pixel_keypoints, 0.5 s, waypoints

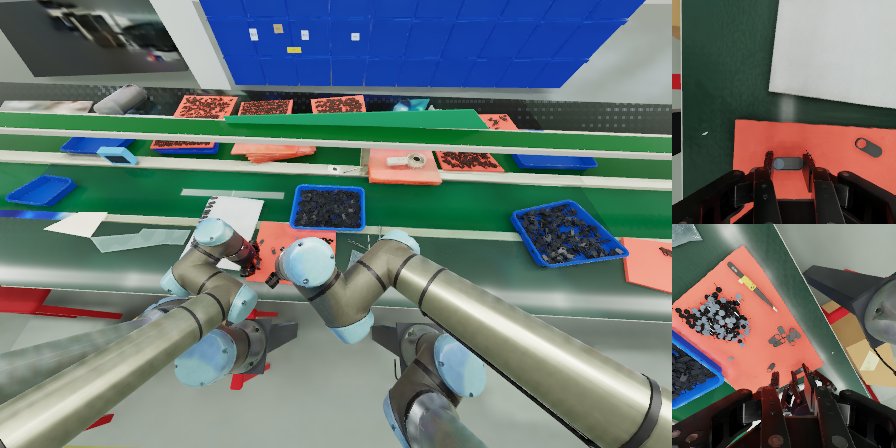R -158 126 566, -39 22 89, -60 67 -44, 30. L -313 158 749, 0 44 90, 2 -90 44, 34. Camera 773, 0 -44 -90

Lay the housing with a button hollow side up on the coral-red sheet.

R457562496454556493444572500 L409547507424556496422563516
